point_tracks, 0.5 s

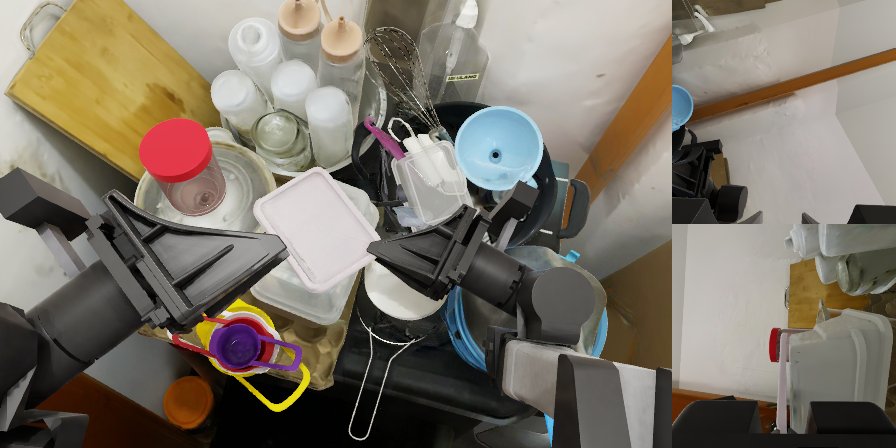R 46 32 562, -86 -49 13, -9 40 91, 5. L -48 23 375, 78 -60 15, 4 -20 -98, 34. Camera 729, -1 -51 -86
0: (475.2, 308.1, 0.547)
1: (379.6, 248.7, 0.551)
2: (375.8, 256.7, 0.574)
10: (133.4, 359.6, 0.357)
11: (267.3, 249.3, 0.348)
12: (273.8, 259.5, 0.401)

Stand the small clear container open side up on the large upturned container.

0: (475.1, 308.1, 0.547)
1: (381.1, 245.5, 0.542)
2: (374.3, 259.5, 0.582)
10: (133.3, 359.8, 0.356)
11: (267.3, 249.5, 0.348)
12: (273.8, 259.5, 0.401)
